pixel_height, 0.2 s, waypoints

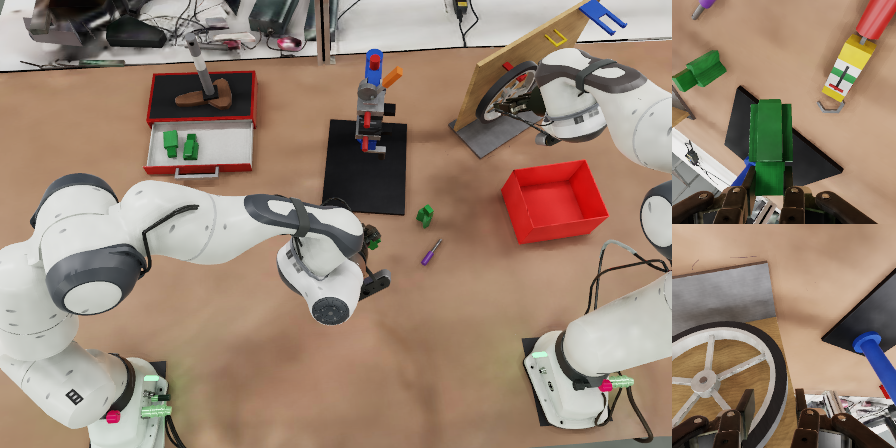R 418 1047 797, -45 76 47, -84 -18 -52, 38. L 48 1134 488, 17 66 73, -80 52 -29, 24. Camera 1267, -1 91 41, 100 1 0

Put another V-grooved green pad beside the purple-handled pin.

R504105220500500500499 L367234129508514508476
